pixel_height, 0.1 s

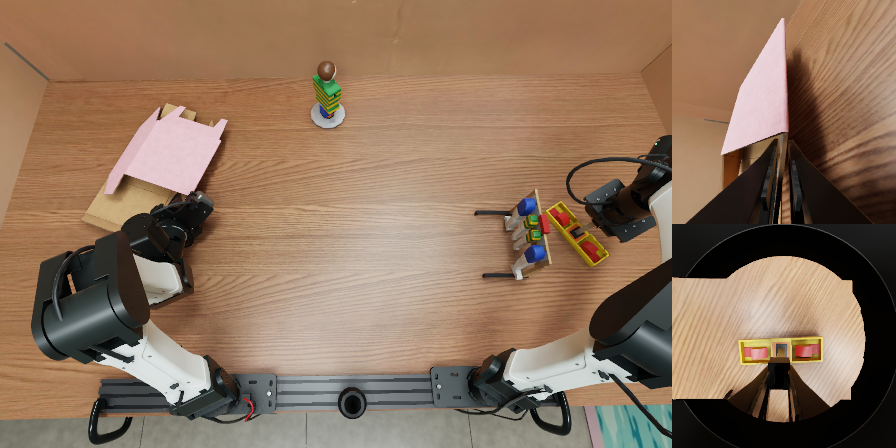R 529 688 263, 26 96 14, 48 0 -88, 20. L -351 749 337, -13 39 91, 60 76 -24, 13. Camera 784, 0 94 35, 100 0 0

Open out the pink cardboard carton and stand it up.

R600220096500500500493 L181196038502499499500
